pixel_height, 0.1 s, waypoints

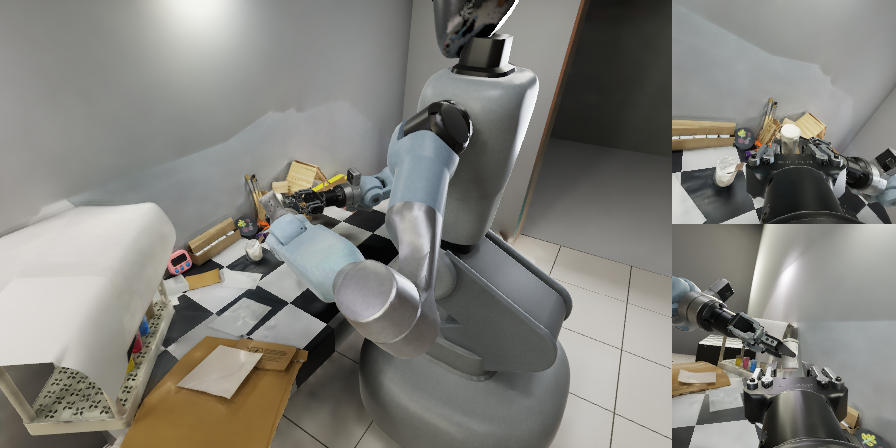R -151 544 965, -87 -8 -49, -47 -19 86, 43. L -156 530 959, -21 25 94, 85 -43 30, 29. Camera 731, 0 53 85, 100 0 0

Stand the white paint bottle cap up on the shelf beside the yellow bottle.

R292205185500500500501 L263210203499499500485
